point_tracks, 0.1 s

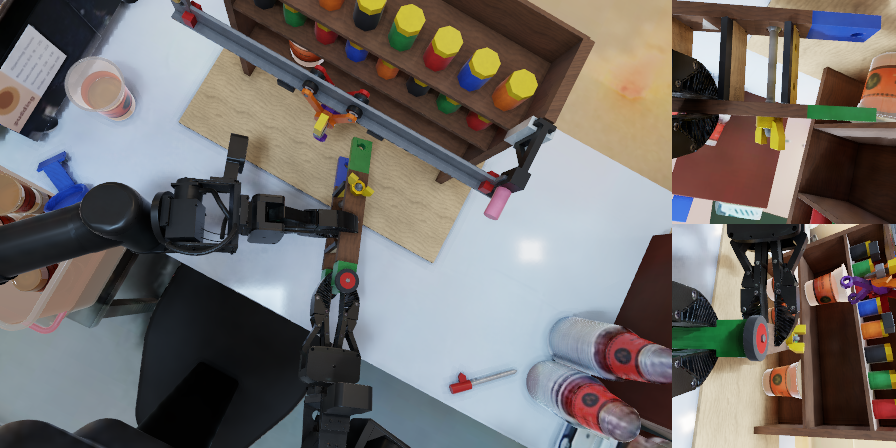R 1 93 698, 9 -90 43, 95 20 23, 18. L 20 3 687, 96 7 29, 29 -28 -91, 12. Camera 840, 9 -9 -99
0: (329.8, 359.0, 0.647)
1: (325.5, 279.9, 0.694)
2: (348.0, 284.0, 0.703)
10: (272.7, 220.5, 0.652)
11: (351.8, 223.0, 0.672)
12: (345.2, 228.7, 0.702)

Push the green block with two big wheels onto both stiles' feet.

0: (329.1, 361.0, 0.646)
1: (330.1, 282.7, 0.696)
2: (342.0, 284.8, 0.700)
10: (273.0, 221.4, 0.653)
11: (350.8, 225.5, 0.678)
12: (346.7, 229.0, 0.696)
